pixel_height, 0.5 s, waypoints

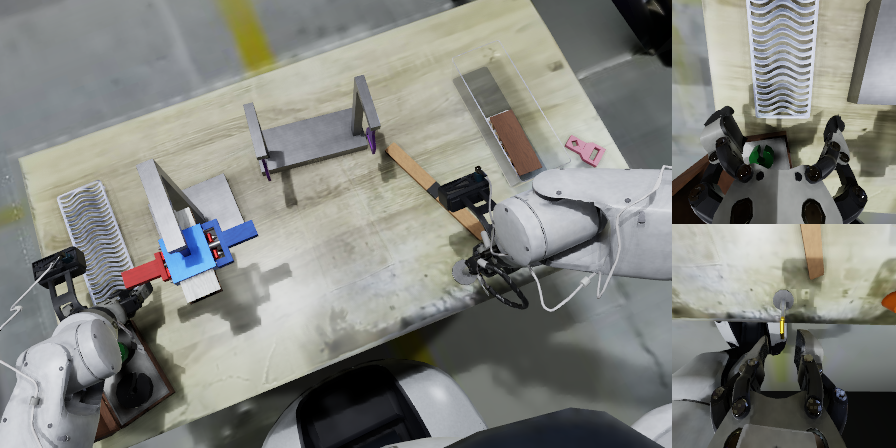R 238 781 150, -1 100 0, 92 1 40, 37. L -383 870 102, -20 88 43, 90 0 43, 114. Camera 908, 0 96 26, 100 0 0

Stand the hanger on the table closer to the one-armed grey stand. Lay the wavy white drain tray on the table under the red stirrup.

R483265108500499500499 L117295020500500500500
